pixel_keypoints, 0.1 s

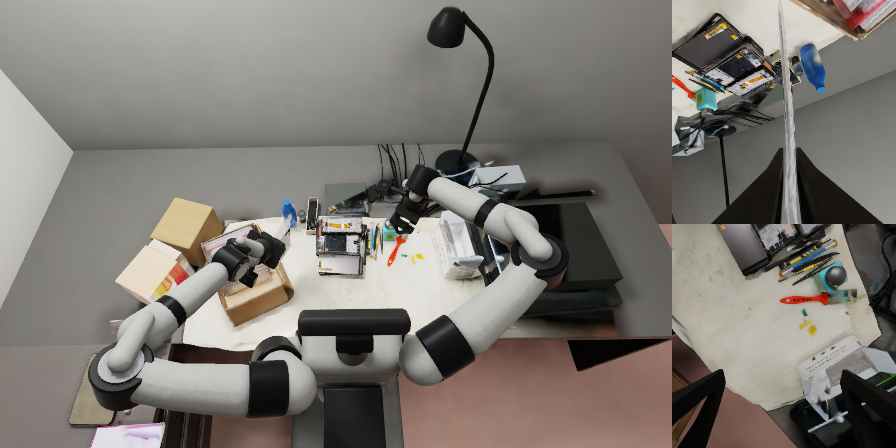R 199 -13 1066, -7 47 88, 52 -74 43, 89. L -170 51 1041, 19 -16 97, -87 -49 9, 10. Camera 1226, -1 -52 -85

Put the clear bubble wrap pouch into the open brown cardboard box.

R580460500560517498579471501 L405557485421538486428543487
